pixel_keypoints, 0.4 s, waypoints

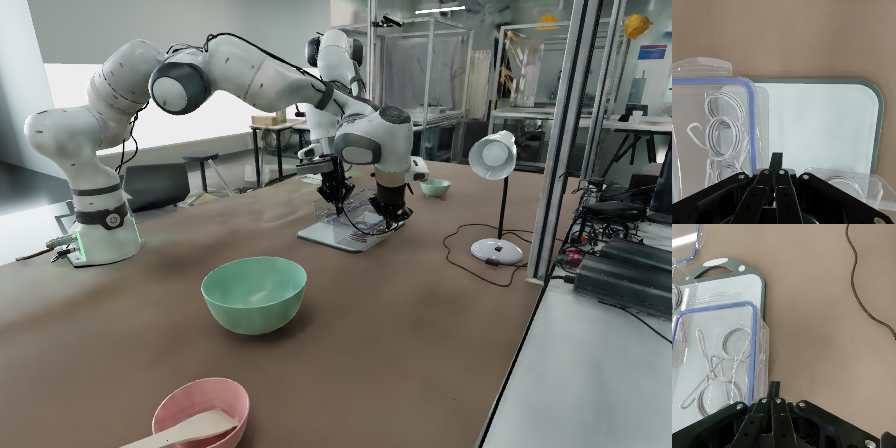R 150 1 1096, 7 68 73, 81 39 -44, 0. L 11 -38 1187, 18 95 24, -81 0 59, 0. Camera 465, -1 -93 -36

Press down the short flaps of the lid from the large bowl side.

R554454499551500498555502501 L497424501499481502507481498
